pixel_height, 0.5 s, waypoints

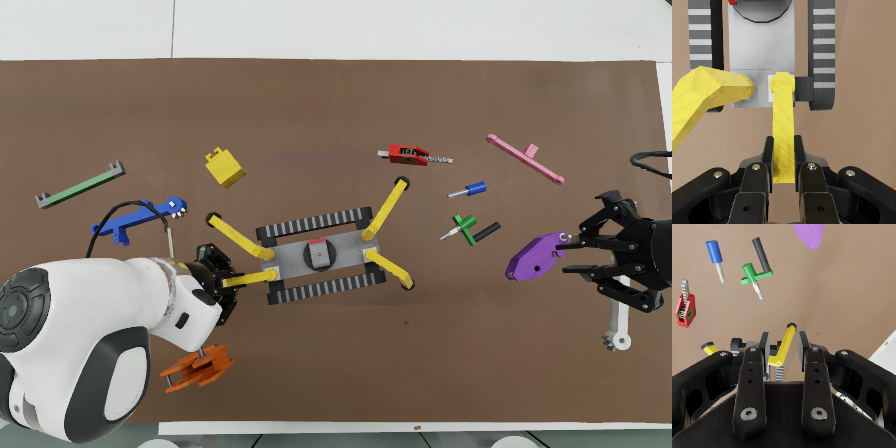R 334 487 9, -33 94 -3, 23 5 -97, 31. L -176 630 -31, 28 96 3, 18 -2 -98, 17. Camera 748, 0 99 11, 100 0 0

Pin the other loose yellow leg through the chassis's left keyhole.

R570258261500500500499 L238283106503498502483
